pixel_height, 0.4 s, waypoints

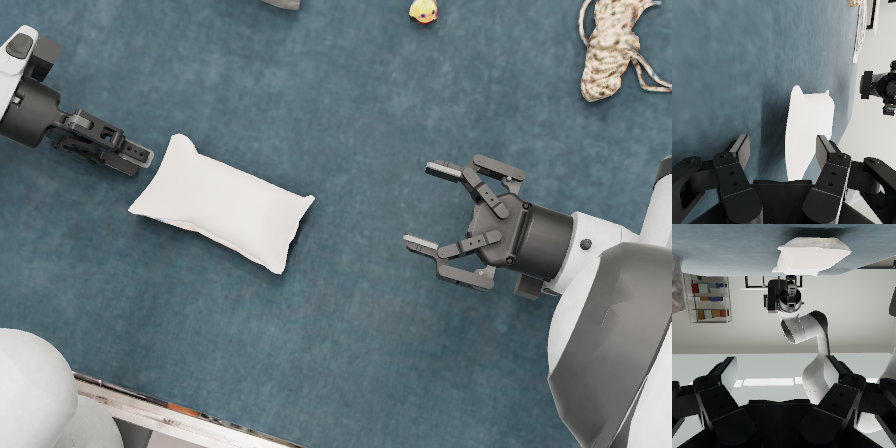R 94 871 241, -95 0 32, -32 0 -95, 76. L -249 977 327, 83 48 -28, 46 -88 -14, 60. Camera 1022, 0 97 24, 100 0 0

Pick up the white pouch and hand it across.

R423205151500500500501 L185185048501511498499
